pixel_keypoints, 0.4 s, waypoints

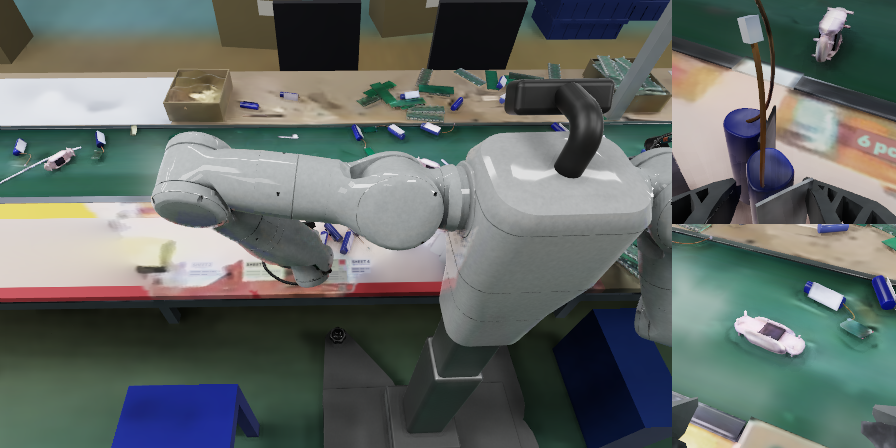R 697 -143 1068, -30 -24 92, 93 -30 22, 79. L -153 2 1075, -37 -27 89, 89 -36 27, 28. Camera 886, 0 -63 -78

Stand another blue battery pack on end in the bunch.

L463519473456492475442502477
